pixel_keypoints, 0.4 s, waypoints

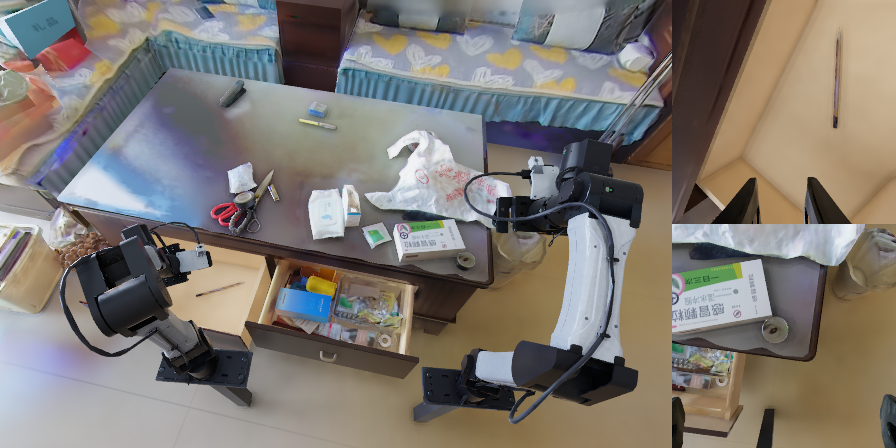R 377 -7 730, 2 11 99, 100 5 -2, 98. L -421 112 998, 4 7 100, 28 96 -8, 24. Camera 1217, 3 -57 -82

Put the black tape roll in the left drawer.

R717482500 L330523439358542445345514447
